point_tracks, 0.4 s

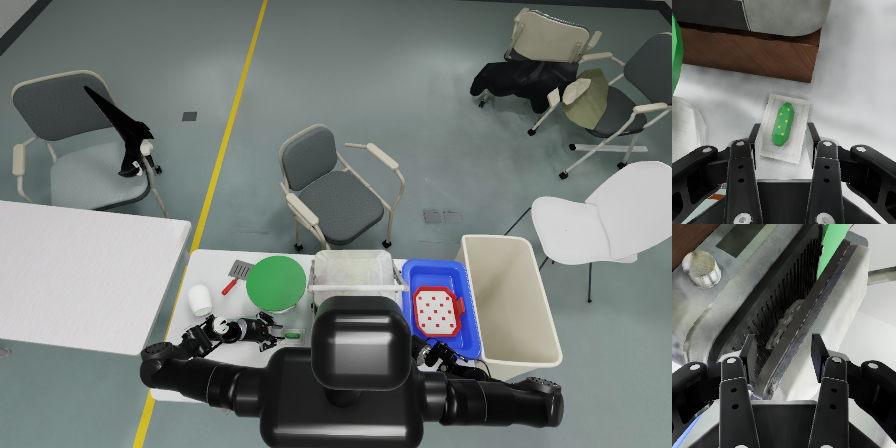R 155 336 1221, -63 -32 70, -49 -53 -69, 49. L -203 396 1344, 67 27 69, 21 82 -53, 41. Camera 1423, 2 -55 -84
0: (411.0, 345.9, 1.136)
1: (387.0, 329.2, 1.244)
2: (378.6, 322.0, 1.197)
10: (252.9, 330.5, 1.262)
11: (281.4, 341.4, 1.328)
12: (279.2, 324.9, 1.360)

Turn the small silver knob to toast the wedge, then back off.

0: (404.2, 353.2, 1.146)
1: (384.4, 339.5, 1.262)
2: (372.6, 333.1, 1.222)
10: (252.9, 330.5, 1.262)
11: (281.4, 341.4, 1.328)
12: (279.2, 324.8, 1.360)
